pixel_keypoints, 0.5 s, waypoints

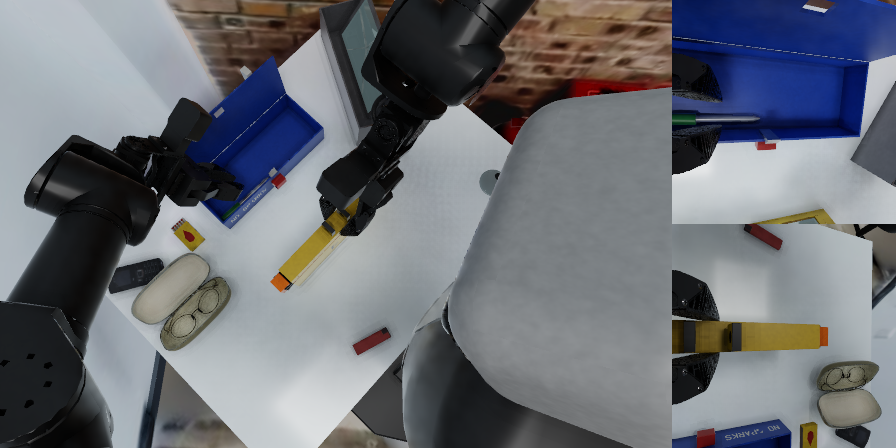R 1 -1 721, -35 52 78, -73 -67 12, 30. L -196 -80 811, 41 -4 91, 70 65 -29, 22. Camera 854, 0 -19 -98

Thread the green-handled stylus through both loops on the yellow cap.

R528437500505505503496494497 L357422514405453512395439512
